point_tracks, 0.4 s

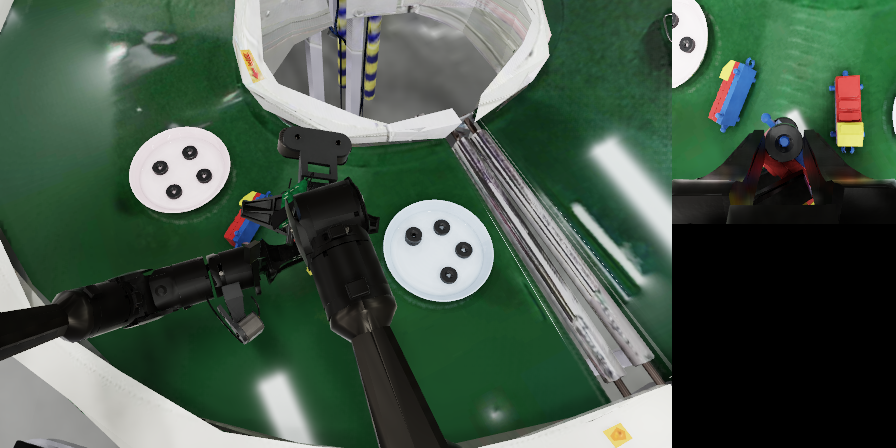R -42 -10 651, -15 -2 99, 98 12 15, 27. L -35 34 671, 93 -26 27, 19 -29 -94, 31. Camera 748, -1 -43 -90
0: (314.2, 217.3, 0.533)
1: (288.1, 214.3, 0.648)
2: (322.3, 218.6, 0.655)
10: (226.4, 272.7, 0.639)
11: (313.7, 243.5, 0.647)
12: (308.5, 252.4, 0.695)

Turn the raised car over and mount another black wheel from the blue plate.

0: (314.1, 217.2, 0.535)
1: (298.2, 216.9, 0.653)
2: (312.7, 218.7, 0.655)
10: (226.3, 273.1, 0.638)
11: (311.8, 246.2, 0.661)
12: (309.9, 249.7, 0.680)
